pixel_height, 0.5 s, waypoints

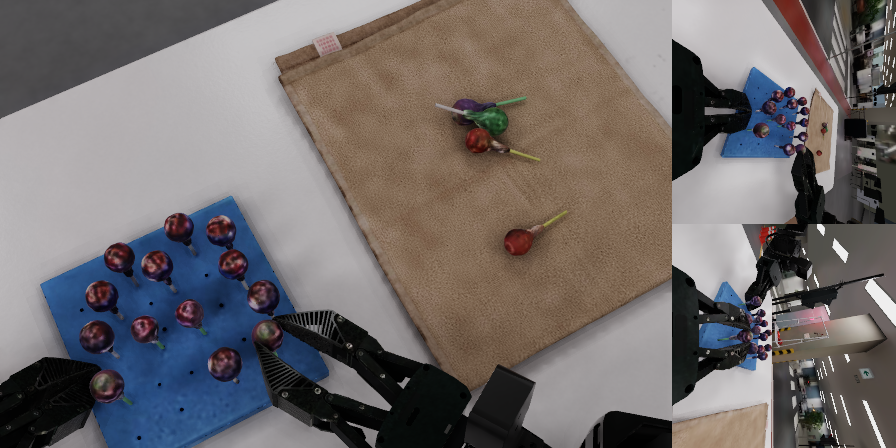R -52 671 197, -84 8 54, 54 16 83, 25. L -215 718 176, 52 62 59, 74 3 -68, 0. Camera 745, 0 91 41, 100 0 0

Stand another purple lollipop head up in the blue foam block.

R275339071500500500515 L090393010496499501500
